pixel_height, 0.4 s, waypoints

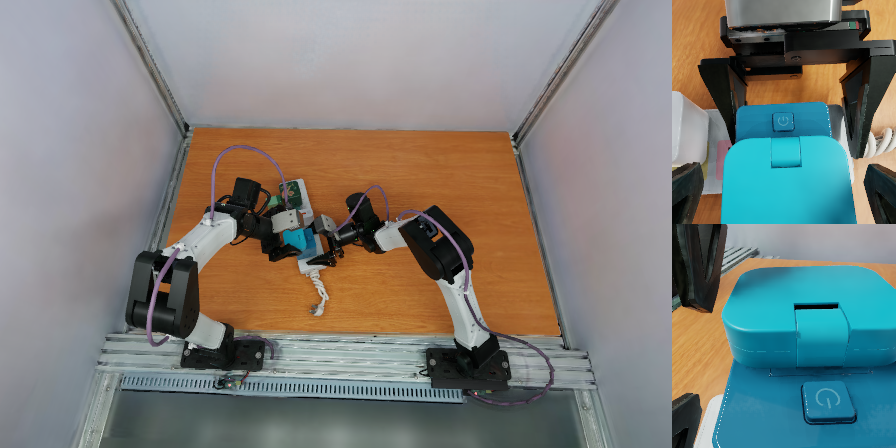R -73 944 424, -94 21 -25, -25 3 97, 84. L -107 889 429, 67 73 13, 20 -2 -98, 87. Camera 999, 0 88 47, 100 -1 0

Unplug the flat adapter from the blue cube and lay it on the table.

R304244057502505500499 L296238097500500503501
